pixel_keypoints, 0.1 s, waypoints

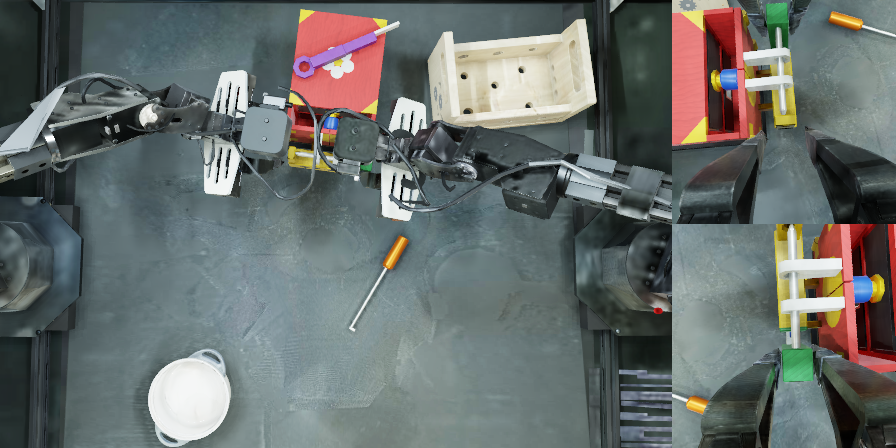R 37 -82 838, -55 -3 84, 14 -99 6, 19. L -78 -100 808, 61 12 78, -13 99 -5, 29. Camera 952, 2 -7 -100

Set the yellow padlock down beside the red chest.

R586401501526421501528400500 L380361521446423518451364519
